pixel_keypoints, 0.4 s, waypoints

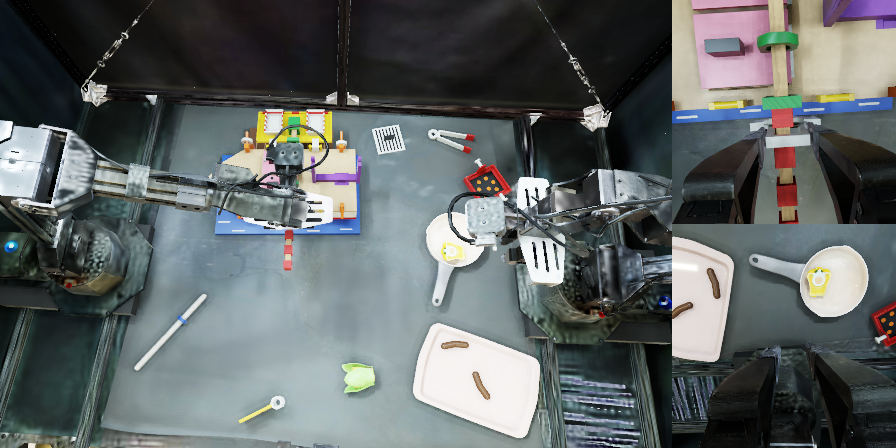R 267 40 696, -16 33 93, 5 -94 34, 20. L -86 -14 855, -1 2 100, 100 0 1, 31. Camera 899, 0 -35 -94

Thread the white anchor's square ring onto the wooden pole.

R715501500669558499667518501 L449494503464494503445494503
